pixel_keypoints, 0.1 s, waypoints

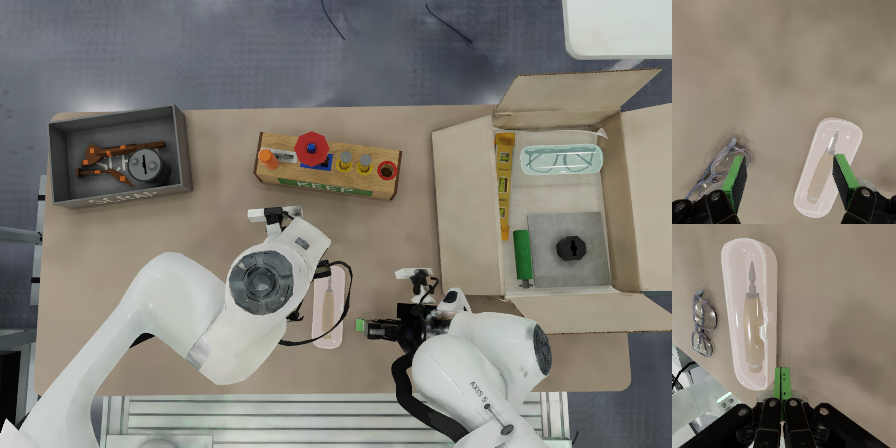R 51 197 849, -69 5 72, 72 12 68, 0. L -80 95 802, -1 9 100, 98 -21 3, 78. Camera 904, -1 -11 -99

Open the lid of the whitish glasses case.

R574661504521649502529648507 L466595504497587501447595505
